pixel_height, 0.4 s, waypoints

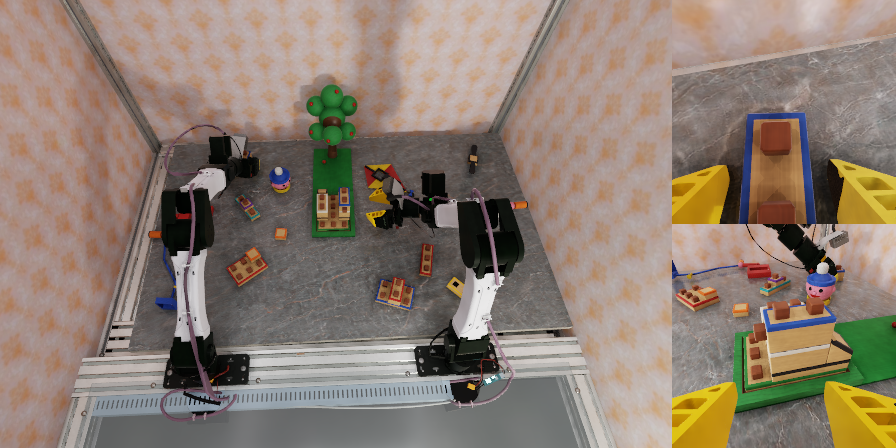R 104 864 582, -95 25 18, 19 1 98, 55. L -302 942 812, 13 65 75, 99 -1 -15, 61. Camera 956, 0 85 52, 100 0 0

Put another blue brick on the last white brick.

R372207092500500500501 L244161017502501500501
